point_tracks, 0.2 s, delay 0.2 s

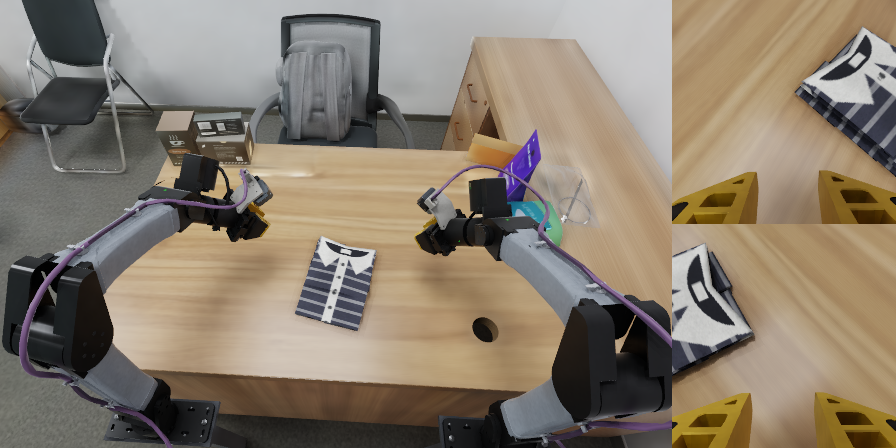R 199 18 806, -52 2 86, 68 -60 42, 27. L -168 -9 810, 63 12 76, 50 69 -53, 27. Camera 818, 0 -58 -81
0: (467.5, 232.3, 0.703)
1: (417.4, 238.4, 0.796)
2: (429.4, 225.8, 0.816)
10: (216.0, 212.2, 0.719)
11: (266.8, 227.1, 0.798)
12: (258.8, 213.1, 0.823)

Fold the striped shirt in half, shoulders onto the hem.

0: (471.0, 235.8, 0.706)
1: (421.7, 241.7, 0.801)
2: (434.2, 229.7, 0.821)
10: (212.7, 214.0, 0.726)
11: (261.7, 227.0, 0.812)
12: (252.3, 213.2, 0.835)
